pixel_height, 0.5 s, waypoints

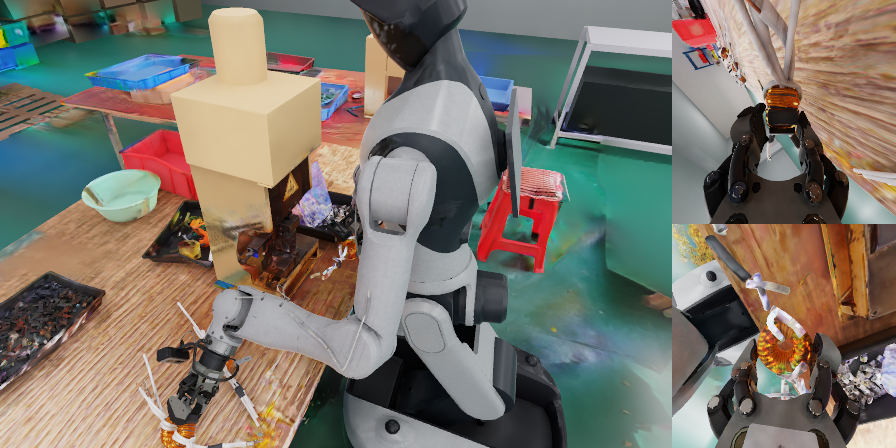R 51 855 940, -25 94 -22, -69 -1 72, 74. L -311 850 400, -40 55 -73, 40 82 40, 39. Camera 951, 1 63 78, 100 -1 0

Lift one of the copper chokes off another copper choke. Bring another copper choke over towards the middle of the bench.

R341263084499488500459 L187424090495487501461
